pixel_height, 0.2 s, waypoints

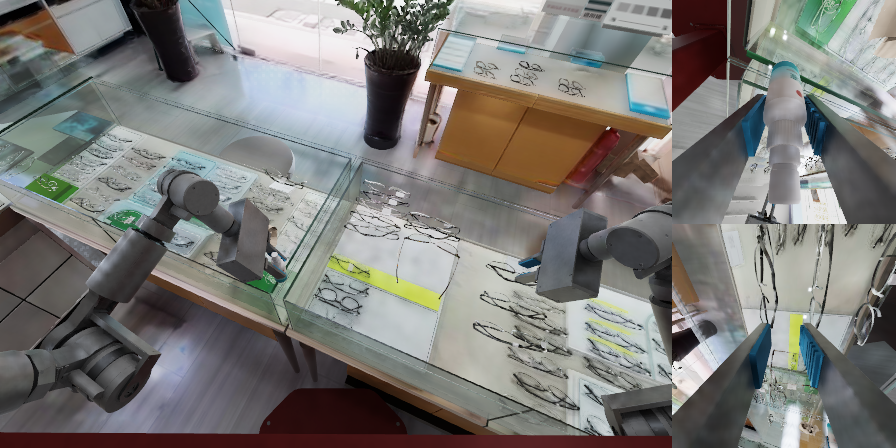R 398 592 313, -7 96 28, -40 23 -89, 26. L -125 647 352, 42 91 1, -3 0 100, 31. Base. Head 0 55. Camera 704, 1 81 59, 100 -1 0

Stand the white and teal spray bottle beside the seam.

R525271113500500500499 L280265065500500500494 B500500500 E500500
